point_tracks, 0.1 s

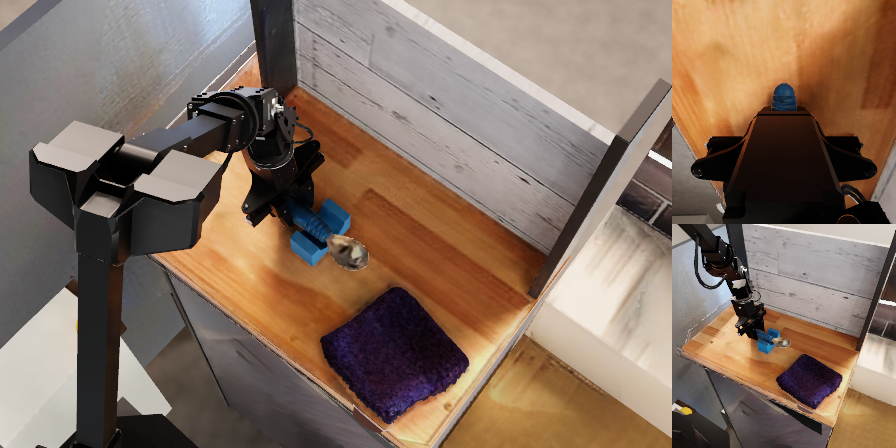R -45 -19 963, 14 50 85, 68 -67 28, 22. Camera 904, 0 -40 -92
0: (267.9, 136.7, 0.861)
1: (276.9, 219.6, 0.957)
2: (306.1, 191.7, 0.969)

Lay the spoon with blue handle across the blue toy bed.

0: (265.8, 137.6, 0.862)
1: (269.9, 226.5, 0.955)
2: (311.3, 186.2, 0.972)
